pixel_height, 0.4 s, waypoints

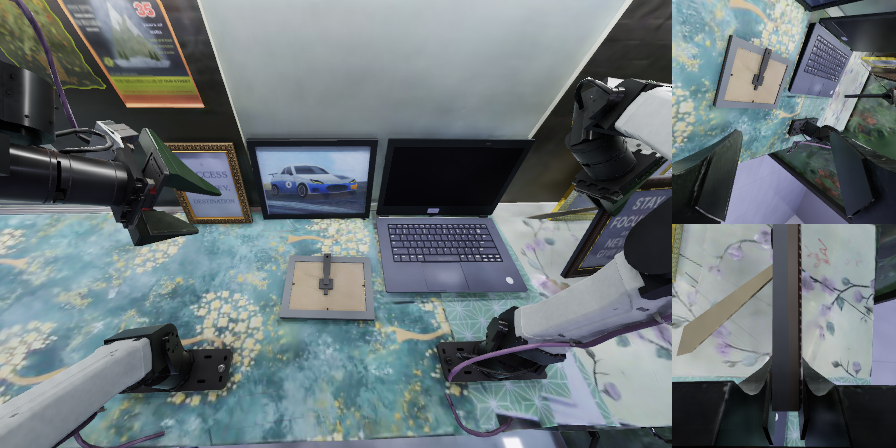R 556 335 320, 82 55 -13, 10 -37 -93, 14. L -212 274 248, 51 68 54, 62 -72 32, 80. Camera 555, 1 78 63, 100 -1 0

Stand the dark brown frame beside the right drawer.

R614213206496503498486 L199214271494499502501
